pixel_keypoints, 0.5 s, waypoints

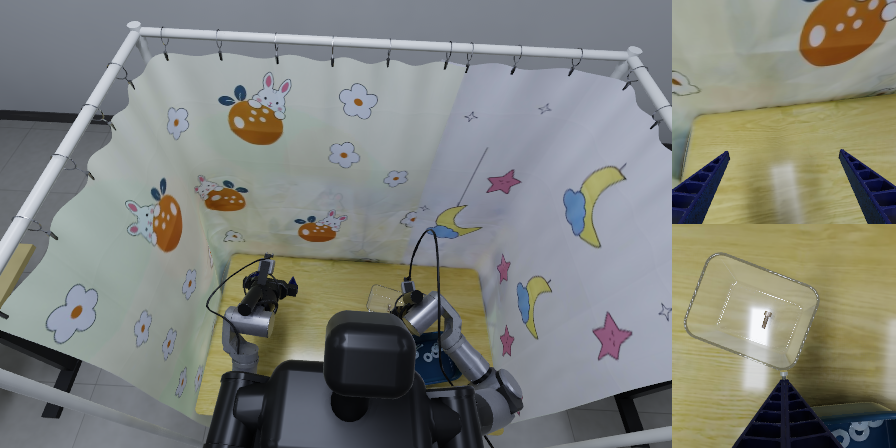R 235 317 1334, -7 20 98, 100 -6 8, 2. L -193 168 1262, 13 -34 93, 99 15 -8, 103. Camera 1386, 3 -56 -83

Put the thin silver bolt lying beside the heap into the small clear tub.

R561618529553618527557618526
